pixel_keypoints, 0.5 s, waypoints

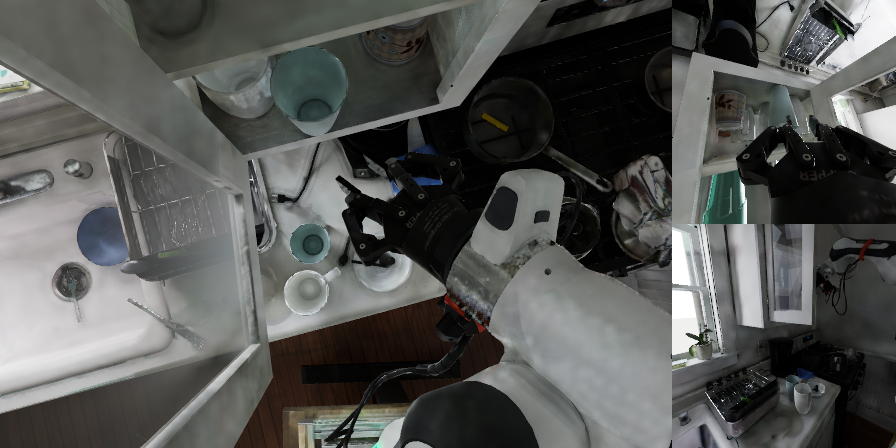R 27 -53 516, -57 -50 66, -74 66 -14, 37. Camera 1164, -1 -7 -100

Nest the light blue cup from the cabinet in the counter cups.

R590410472539312476502346478
